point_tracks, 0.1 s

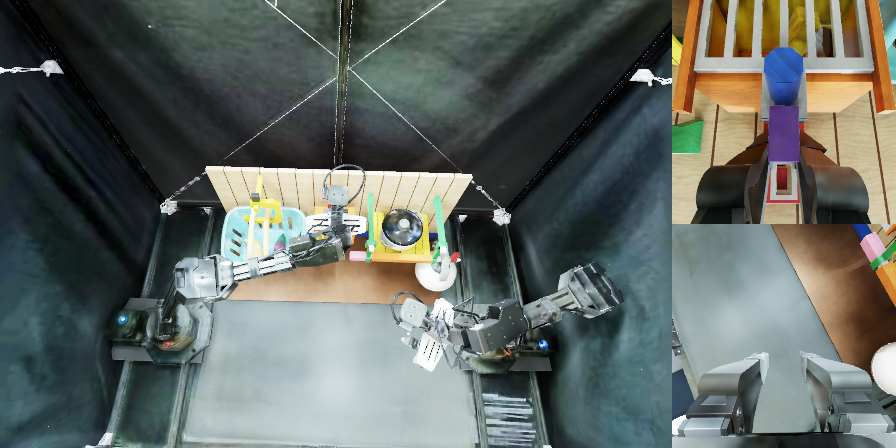R 171 257 910, -47 18 87, 45 -80 40, 29. L -3 -36 1063, -1 -45 89, -100 -2 -2, 10. Camera 1228, 2 -44 -90
0: (444.5, 336.9, 0.806)
1: (404.4, 342.5, 0.900)
2: (412.2, 323.5, 0.920)
10: (335.3, 231.6, 0.956)
11: (329.5, 211.0, 1.063)
12: (340.4, 211.2, 1.064)

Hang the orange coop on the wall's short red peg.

0: (444.4, 337.0, 0.806)
1: (404.3, 342.7, 0.900)
2: (412.3, 323.4, 0.920)
10: (336.2, 229.6, 0.961)
11: (332.1, 209.5, 1.068)
12: (339.3, 209.6, 1.068)
